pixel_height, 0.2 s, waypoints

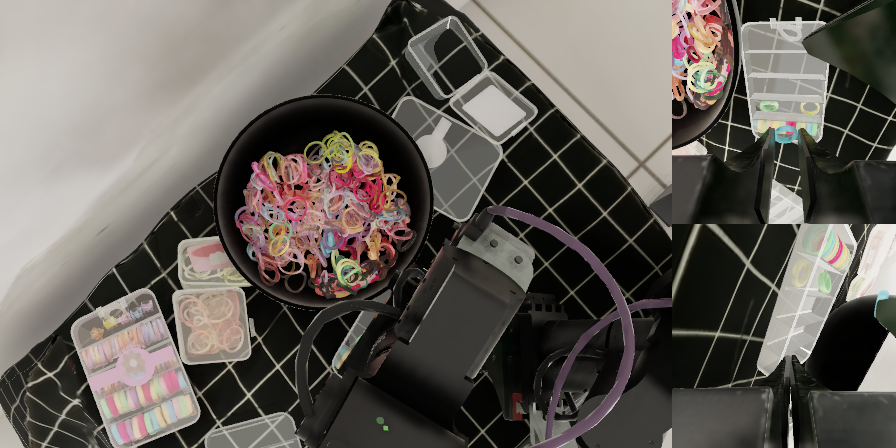R 97 777 51, -81 58 1, -58 -81 -3, 0. L 43 729 17, 15 92 36, 83 8 -55, 19. Camera 792, -1 99 17, 100 1 0

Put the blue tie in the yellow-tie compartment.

R454317011500498497500 L399351044503502501486
